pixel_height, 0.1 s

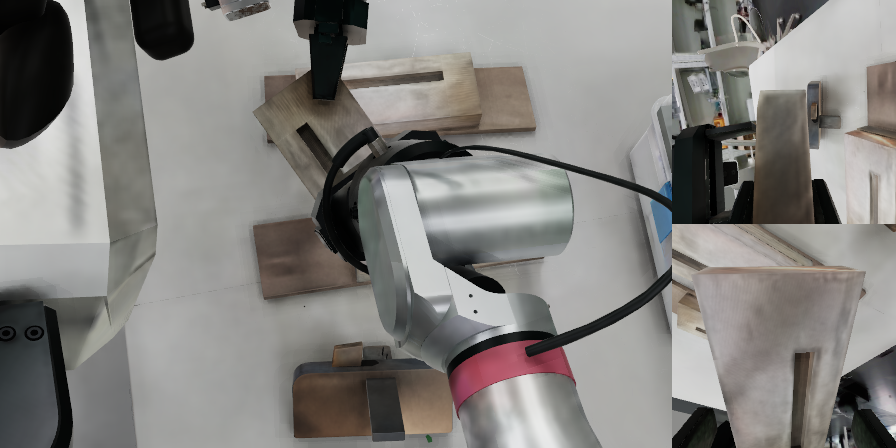R 28 762 342, -20 87 45, -80 12 -58, 85. L -7 763 442, -8 42 -91, 2 91 42, 28. Camera 988, 0 93 38, 100 0 0

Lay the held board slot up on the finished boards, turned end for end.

R370184224502500500501 L328088225500500500484
